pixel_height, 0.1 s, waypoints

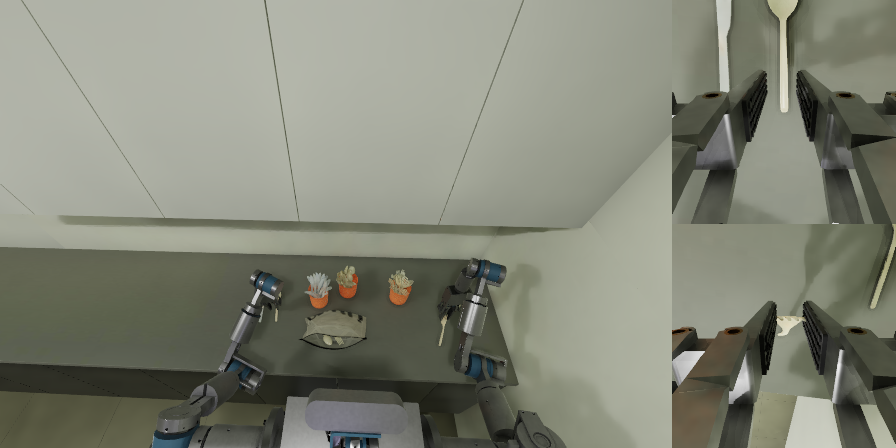R 443 1153 521, 0 100 -3, 99 0 11, 22. L -295 1211 596, -2 98 17, 100 2 5, 25. Camera 1283, -1 74 67, 100 1 0

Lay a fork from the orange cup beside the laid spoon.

R443313126498501500495 L274307071500499500502
